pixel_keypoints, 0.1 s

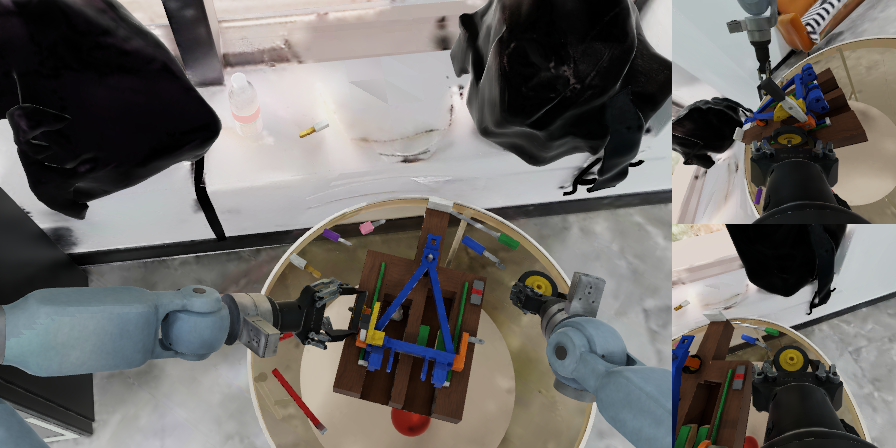R 352 114 1177, 7 -19 98, 97 23 -3, 71. L 36 146 1128, 79 2 61, -21 95 23, 72. Camera 1232, 0 -40 -92

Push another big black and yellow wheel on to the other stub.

R725634488685604488713610493 L463637500516665499527594500
